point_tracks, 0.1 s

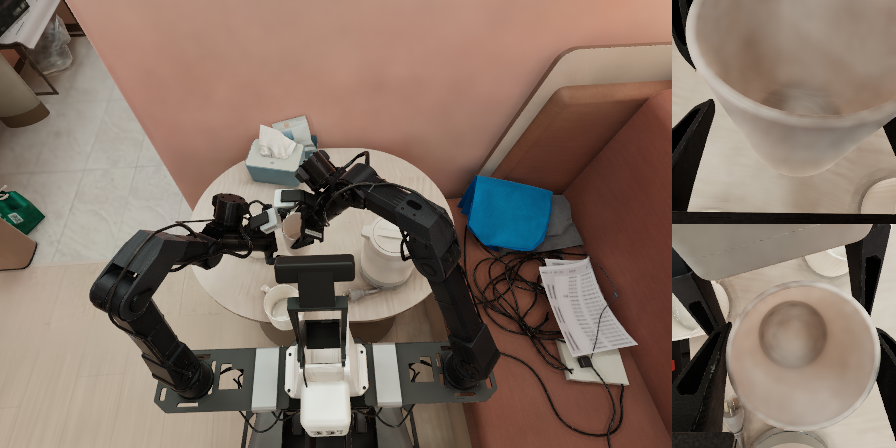R -89 11 864, -58 40 71, 1 -87 49, 75. L -100 38 906, 86 3 51, 24 85 -47, 101. Camera 963, 0 -52 -86
0: (326.7, 206.7, 0.779)
1: (296.2, 247.6, 0.841)
2: (298.7, 211.3, 0.888)
10: (246.1, 239.1, 0.845)
11: (299.8, 262.1, 0.878)
12: (290.2, 218.6, 0.934)

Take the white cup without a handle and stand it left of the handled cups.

0: (326.7, 206.6, 0.779)
1: (296.5, 244.4, 0.845)
2: (298.5, 214.1, 0.884)
10: (248.0, 238.6, 0.846)
11: (299.8, 254.2, 0.888)
12: (293.5, 225.1, 0.926)
